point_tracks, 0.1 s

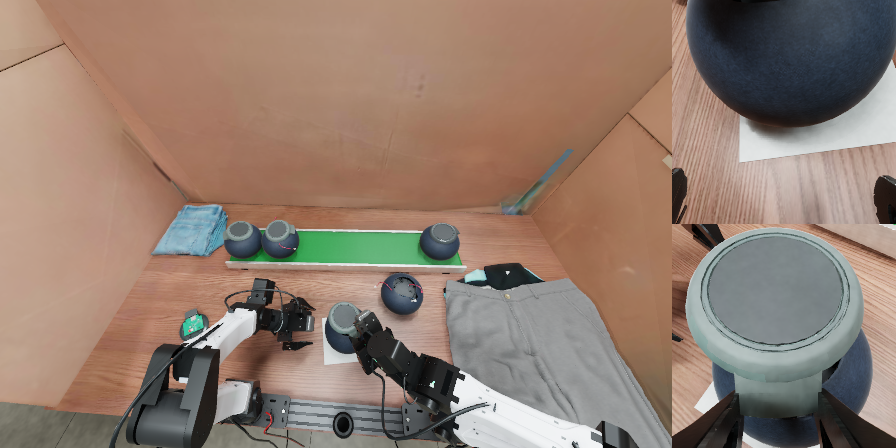R 59 301 680, -47 -4 88, 80 -43 41, 38. L -78 308 766, 77 33 54, -3 87 -49, 93. Camera 850, -1 -65 -76
0: (387.2, 359.1, 0.574)
1: (349.8, 343.0, 0.668)
2: (366.2, 329.8, 0.691)
10: (274.4, 320.8, 0.700)
11: (308.7, 346.6, 0.738)
12: (311.7, 306.6, 0.793)

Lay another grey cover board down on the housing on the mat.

0: (387.7, 361.1, 0.585)
1: (354.4, 342.7, 0.685)
2: (366.8, 333.1, 0.701)
10: (276.2, 319.4, 0.706)
11: (309.8, 346.5, 0.739)
12: (312.9, 306.9, 0.800)
